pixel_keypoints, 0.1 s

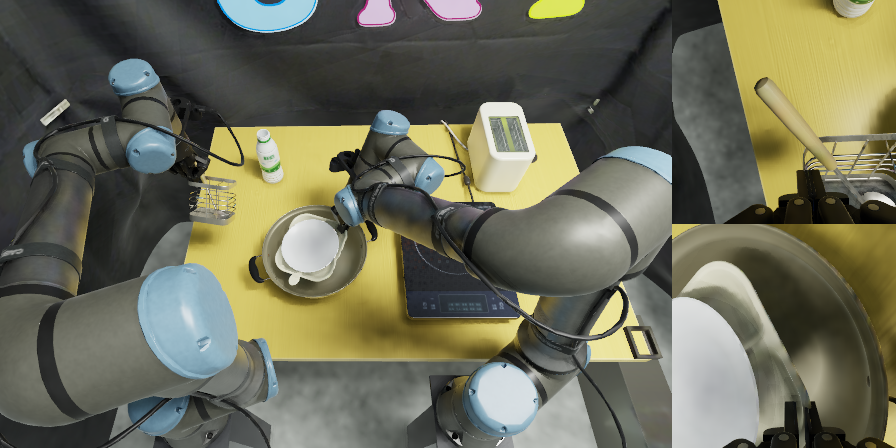R 19 8 1044, -32 69 65, 74 -24 63, 8. L -337 -106 964, 4 45 89, 98 14 -11, 3. Camera 999, -2 -53 -85

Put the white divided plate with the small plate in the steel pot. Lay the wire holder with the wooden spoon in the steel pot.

R521459508504511513510508508 L339387500362434500355432500
